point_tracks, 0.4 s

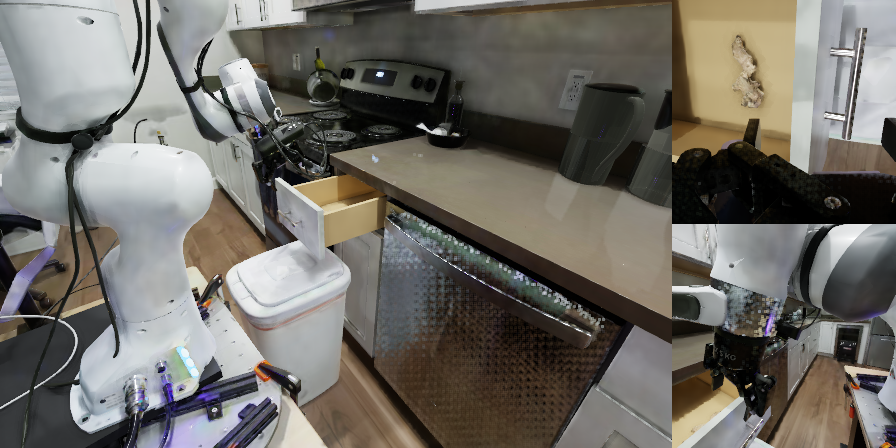R -142 -123 972, 30 73 61, -77 56 -29, 87. Camera 360, 0 -87 -49
0: (271.5, 147.5, 0.898)
1: (302.8, 173.4, 0.987)
2: (273.4, 192.2, 0.956)

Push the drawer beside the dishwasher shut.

0: (247.7, 159.0, 0.870)
1: (286.2, 178.4, 0.958)
2: (258.0, 202.2, 0.940)
